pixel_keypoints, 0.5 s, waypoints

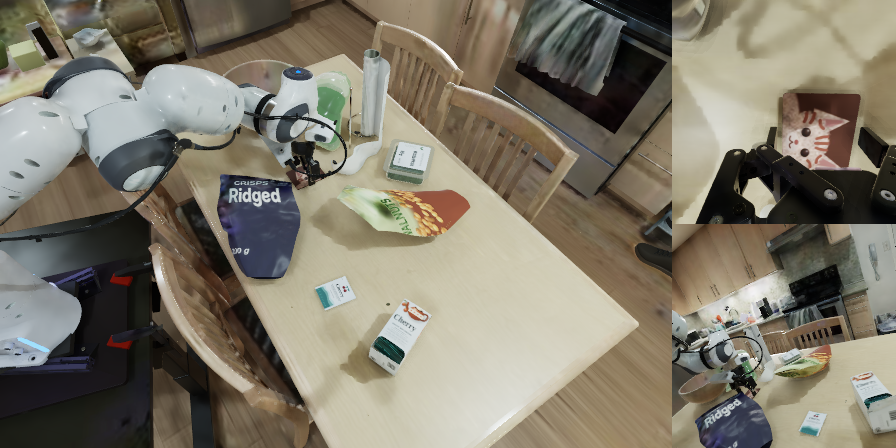R -95 -147 1211, -3 58 81, -52 -70 48, 88. Camera 915, 0 -58 -82

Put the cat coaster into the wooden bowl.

R467383506478443507463412504
